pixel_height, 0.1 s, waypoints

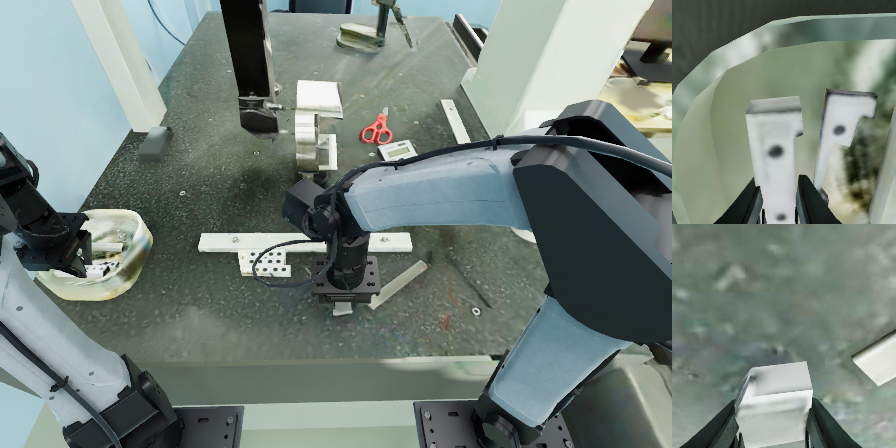R 22 525 276, 0 100 -1, 100 0 2, 32. L -437 512 330, 1 100 -1, 3 1 100, 18. Camera 559, 2 76 65, 100 -2 0

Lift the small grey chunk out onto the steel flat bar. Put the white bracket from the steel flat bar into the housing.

R344305032500500499468 L082267047501500500482
